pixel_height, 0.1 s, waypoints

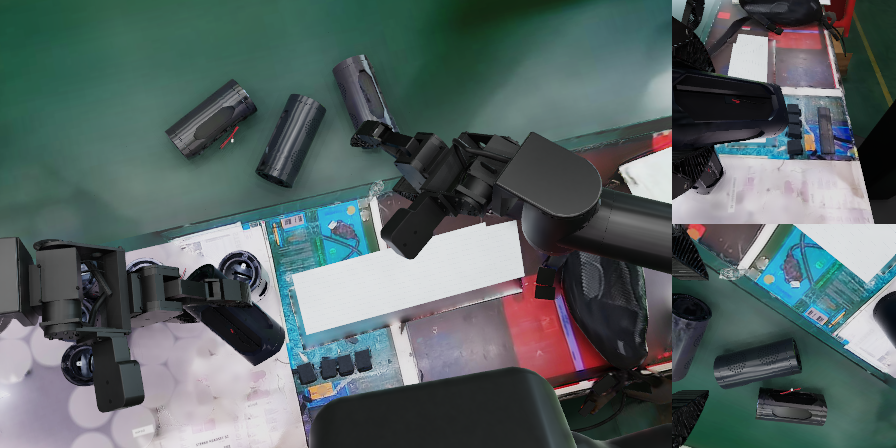R 59 1067 287, -50 82 29, -63 -57 53, 94. L -142 987 74, 61 79 0, -78 60 -21, 60. Camera 1206, 0 98 18, 100 0 0

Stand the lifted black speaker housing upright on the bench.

R381143136511480484499 L220325201522503514471
